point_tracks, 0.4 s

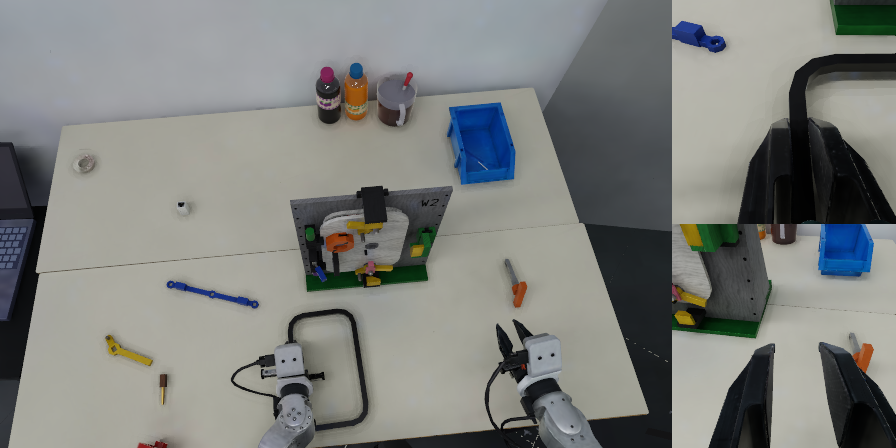R 287 174 842, -22 -68 70, 97 -22 9, 25. L -88 239 992, -12 -56 82, 99 -12 6, 10. Camera 1017, -2 -44 -90
0: (544.9, 394.0, 0.758)
1: (495.6, 331.4, 0.840)
2: (520.8, 325.0, 0.844)
10: (294.4, 397.0, 0.893)
11: (299.0, 344.8, 0.993)
12: (283.8, 346.8, 0.991)

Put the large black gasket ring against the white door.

0: (544.8, 393.8, 0.757)
1: (495.6, 331.3, 0.840)
2: (520.7, 324.9, 0.844)
10: (298.2, 397.4, 0.896)
11: (300.9, 344.9, 0.994)
12: (290.7, 346.1, 0.993)
